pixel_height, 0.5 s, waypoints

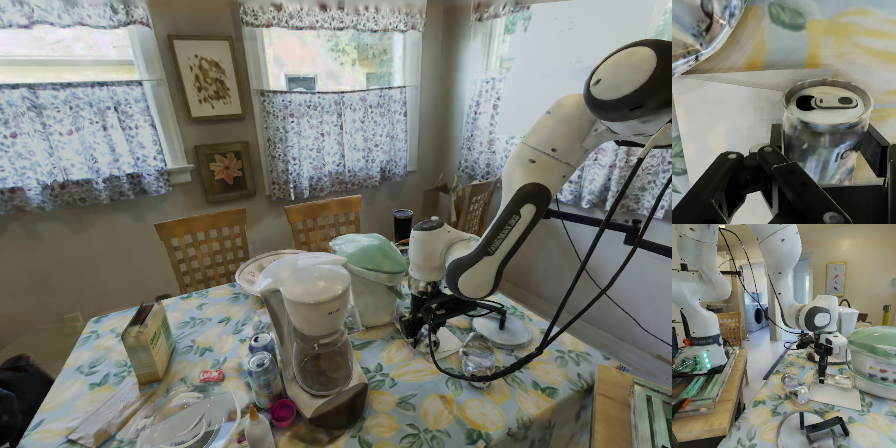R 201 605 625, 0 100 0, -94 0 -34, 60. Camera 639, -2 36 93, 100 6 0

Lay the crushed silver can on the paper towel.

R429320108500508500501
